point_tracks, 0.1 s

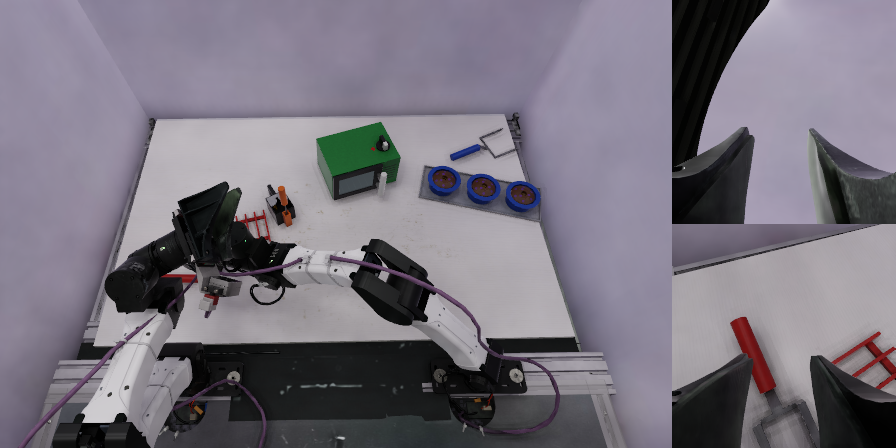R -325 68 924, -93 -12 35, 30 -81 51, 43. L -170 -45 658, 88 -45 -15, 22 12 97, 42. Camera 941, 0 -51 -86
0: (236.9, 262.5, 0.882)
1: (185.4, 266.1, 0.908)
2: (198.6, 242.7, 0.940)
10: (169.1, 229.7, 0.675)
11: (239.0, 199.4, 0.688)
12: (220.8, 192.3, 0.628)

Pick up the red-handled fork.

0: (229.0, 265.6, 0.889)
1: (175.5, 277.7, 0.900)
2: (184.0, 252.4, 0.931)
10: (169.1, 229.7, 0.675)
11: (239.0, 199.4, 0.688)
12: (220.7, 192.3, 0.628)
